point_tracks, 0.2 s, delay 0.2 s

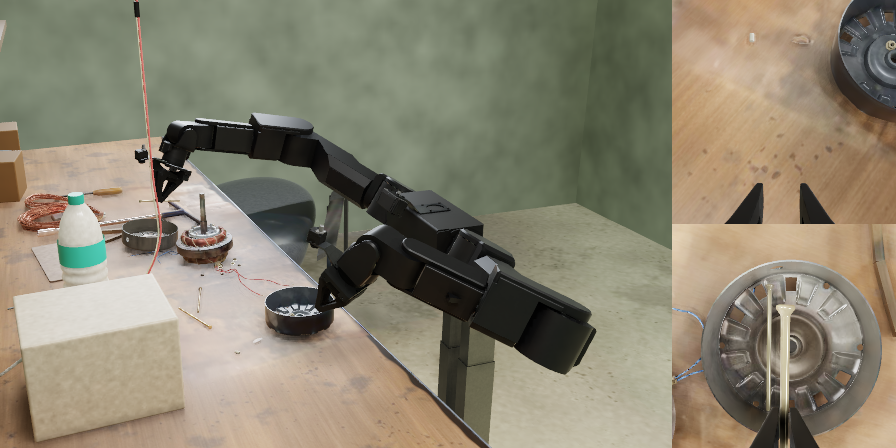R -445 -67 2006, -34 94 5, -65 -27 71, 5. L -21 143 1415, -54 62 56, 52 -28 81, 18. Base. Camera 750, 0 -94 -34
0: (175.9, 152.8, 2.000)
1: (162.8, 198.7, 1.998)
2: (157.9, 196.3, 2.015)
10: (361.5, 264.0, 1.347)
11: (329.6, 300.2, 1.430)
12: (318.3, 307.9, 1.400)
base: (0.000, 0.000, 0.000)

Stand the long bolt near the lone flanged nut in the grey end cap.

0: (166.0, 155.0, 2.005)
1: (151.1, 200.2, 2.002)
2: (147.4, 198.2, 2.016)
10: (361.9, 264.8, 1.340)
11: (330.3, 301.1, 1.423)
12: (319.0, 309.2, 1.392)
